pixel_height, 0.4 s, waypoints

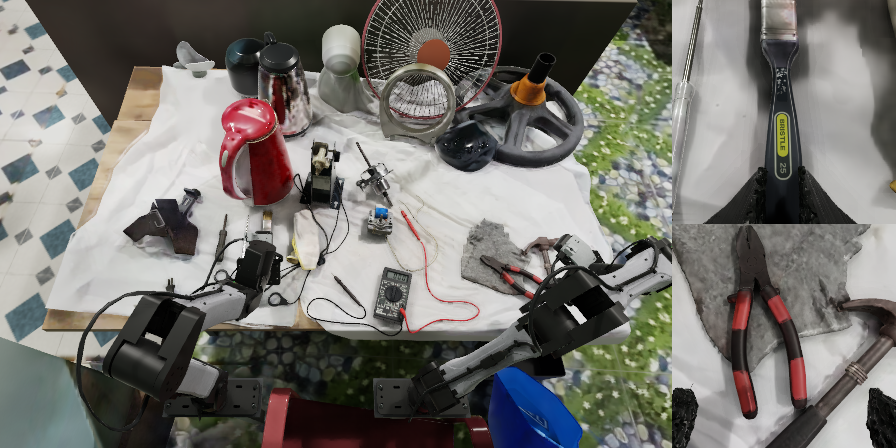R 526 859 355, -33 85 41, 72 -5 69, 84. L -165 952 426, 0 72 70, 100 1 -1, 17. Camera 968, 2 87 49, 100 -2 0

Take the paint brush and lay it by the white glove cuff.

R546276084489492493500 L264259030500500500524
